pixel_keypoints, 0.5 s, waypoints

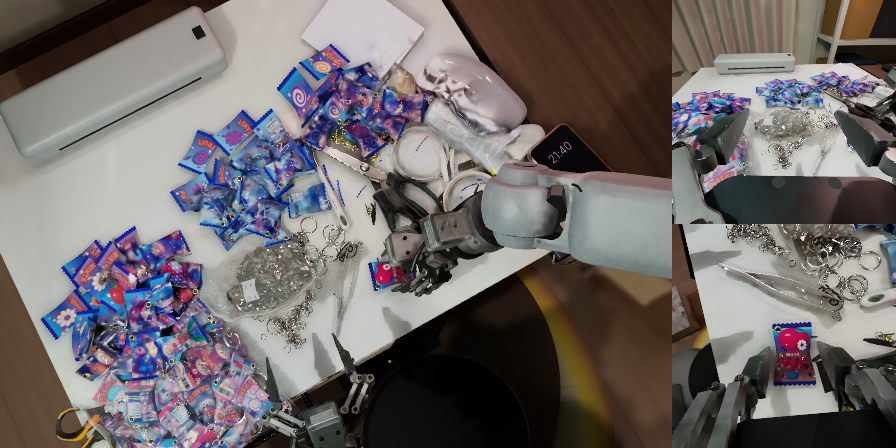R 82 70 1217, -46 32 83, -28 -94 20, 52. L -45 160 1058, -33 -82 46, 94 -34 7, 88. Camera 1214, 0 -22 -98

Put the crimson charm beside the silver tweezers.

R602538502562600503550545500
